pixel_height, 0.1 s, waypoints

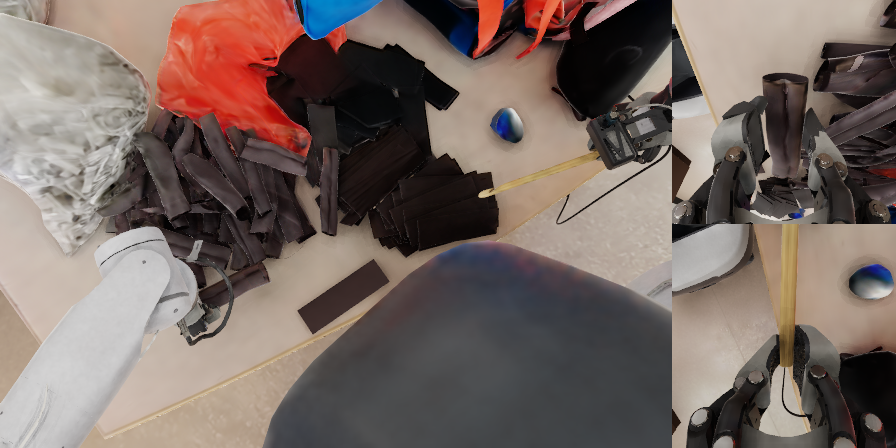R 399 848 320, -40 90 -16, -36 0 93, 11. L -209 891 96, 0 100 0, -47 0 88, 28. Camera 989, 0 97 24, 100 0 0

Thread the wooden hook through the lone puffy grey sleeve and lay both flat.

R556163160500495499489 L168301112500506501472
